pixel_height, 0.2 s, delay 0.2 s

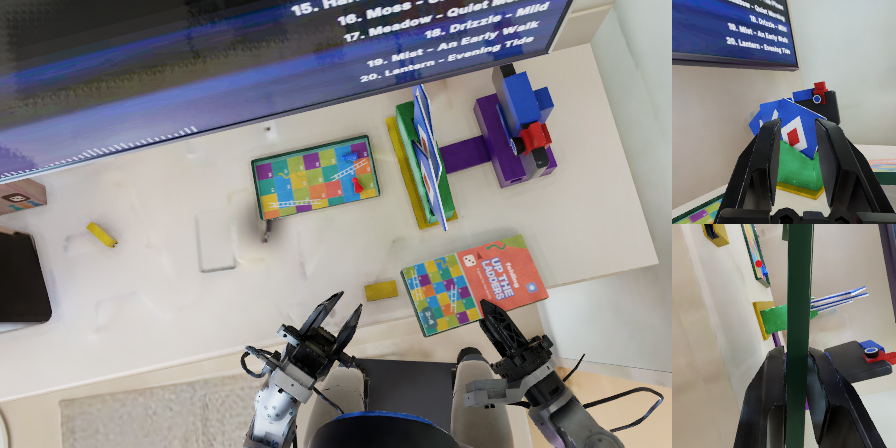R 100 801 35, -56 2 83, 23 -96 18, 11. L -70 718 37, 58 -47 67, 80 17 -57, 23. Camera 850, -11 98 18, 99 12 0

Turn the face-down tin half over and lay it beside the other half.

R452301099472482554489 L357324129505504490499
